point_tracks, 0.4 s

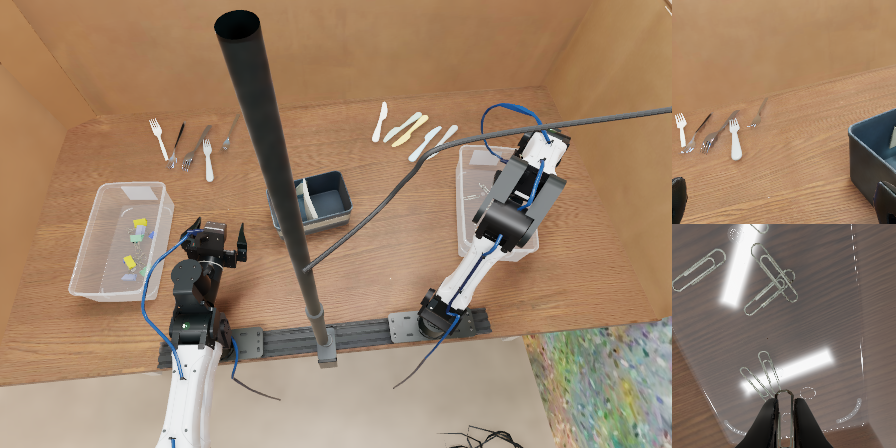R 432 -51 998, 1 47 88, 94 29 -17, 9. L -265 3 887, 5 -83 56, 98 14 12, 93. Camera 965, -2 -46 -89
0: (521.8, 177.6, 0.892)
1: (496.9, 202.8, 1.001)
2: (508.4, 206.0, 0.996)
10: (208.5, 272.2, 0.820)
11: (245.6, 228.9, 0.894)
12: (195.8, 221.9, 0.880)

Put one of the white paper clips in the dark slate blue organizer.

0: (527.9, 168.7, 0.861)
1: (503.4, 193.2, 0.972)
2: (513.4, 195.8, 0.968)
10: (208.5, 272.1, 0.820)
11: (245.6, 228.9, 0.894)
12: (195.7, 221.8, 0.880)
